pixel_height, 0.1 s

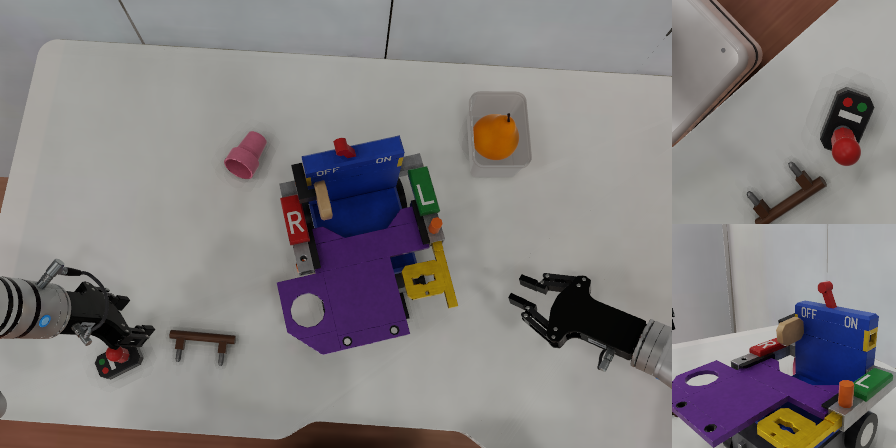R 231 771 152, -77 41 49, 54 1 84, 22. L -252 781 124, 31 95 10, -69 15 71, 48. Camera 920, 0 95 30, 100 0 0

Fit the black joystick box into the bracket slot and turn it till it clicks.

R552317144496500491501 L100346117503520513499
